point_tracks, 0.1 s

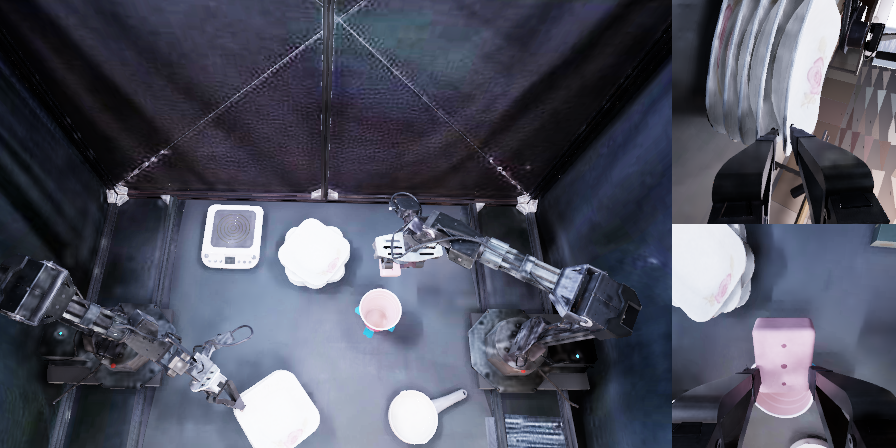R 130 94 1119, -26 41 87, 96 3 28, 35. L -214 403 1073, 72 64 27, 51 -24 -82, 7. Camera 1243, 3 -43 -90
0: (413.2, 245.5, 1.014)
1: (381.2, 264.5, 1.112)
2: (403.4, 264.6, 1.127)
10: (196.3, 375.6, 1.041)
11: (241.7, 406.0, 1.062)
12: (237.4, 405.1, 1.085)

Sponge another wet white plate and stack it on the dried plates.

0: (413.4, 242.6, 1.016)
1: (388.6, 262.6, 1.118)
2: (396.7, 262.8, 1.123)
10: (196.2, 375.6, 1.041)
11: (241.0, 405.9, 1.065)
12: (237.9, 405.3, 1.081)
